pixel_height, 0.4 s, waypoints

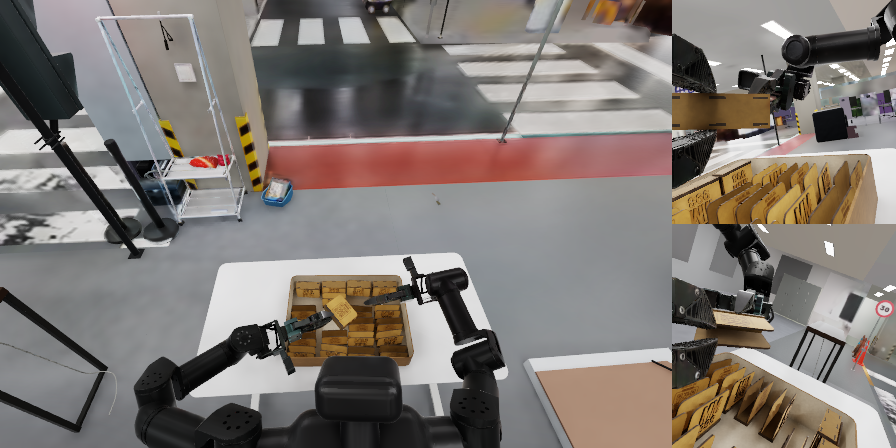R 104 1023 580, -97 16 -17, 8 91 41, 10. L -27 1034 536, 92 3 40, -10 99 14, 34. Camera 1249, -1 72 69, 100 1 0

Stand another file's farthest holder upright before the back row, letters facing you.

R377303194535491467505 L331308211457478516486
